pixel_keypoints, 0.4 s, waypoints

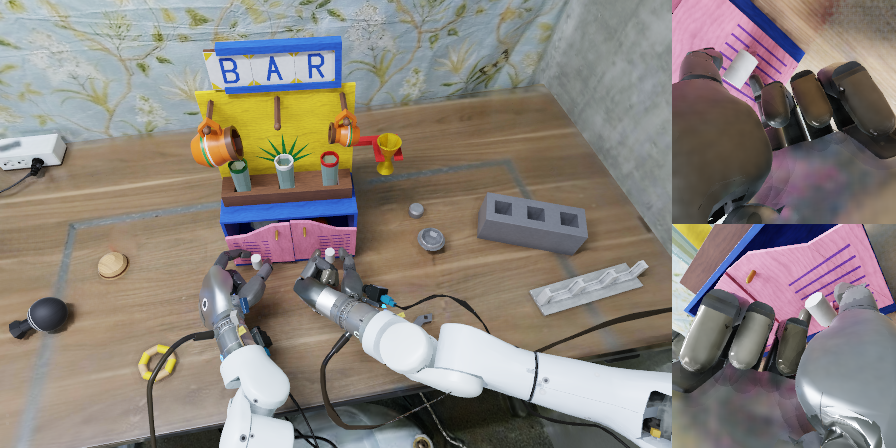R -12 56 841, 4 -82 58, 98 -7 -17, 33, tips -54 -139 236, -53 -184 237, -22 -139 139, -2 -145 133, 13 -153 127. L -151 70 835, 44 -32 84, -89 -24 38, 33, tips -53 149 218, -54 194 219, -21 150 135, -3 156 125, 14 163 110. Camera 793, 0 -58 -82

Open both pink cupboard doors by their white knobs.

R492628499487543496502541501t505492498i504511497r500500500 L380595499416550494428556504t504508497i504490497r500500500
